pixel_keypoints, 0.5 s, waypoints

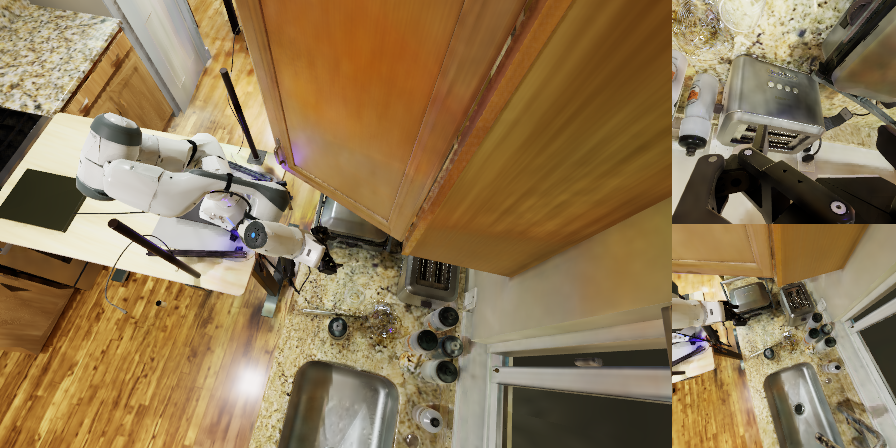R 7 92 1060, 59 19 78, -20 -91 37, 85. Camera 1355, 0 -40 -92

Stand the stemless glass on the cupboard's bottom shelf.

R484582653504615632507576627
